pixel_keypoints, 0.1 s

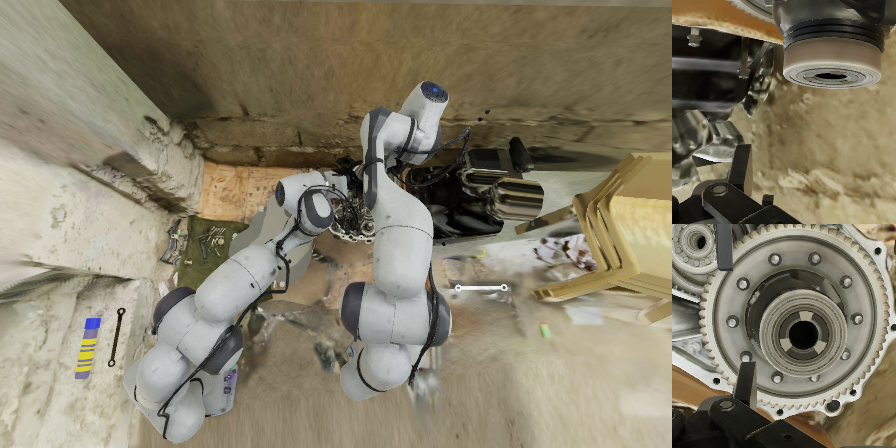R 154 -210 970, -19 25 95, -45 -88 15, 88. L 111 -171 986, 78 -26 58, -47 -84 26, 88. Camera 1236, 0 -27 -96

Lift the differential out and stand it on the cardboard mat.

R559389561556439546539398558 L507440542525416541539449546
